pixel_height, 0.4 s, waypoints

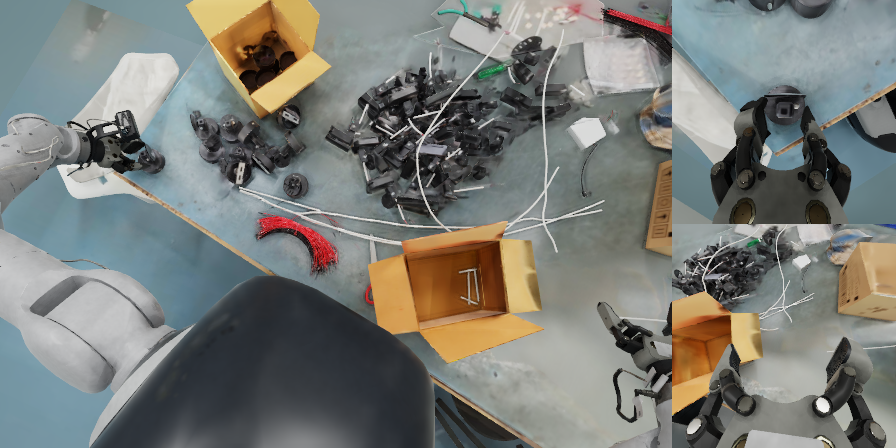R 529 688 -17, 14 59 80, 99 -2 -16, 121. L -517 965 367, 48 86 20, 39 -1 -92, 44. Camera 1017, 0 98 19, 100 0 0

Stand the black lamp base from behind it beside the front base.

L134155073501499500500
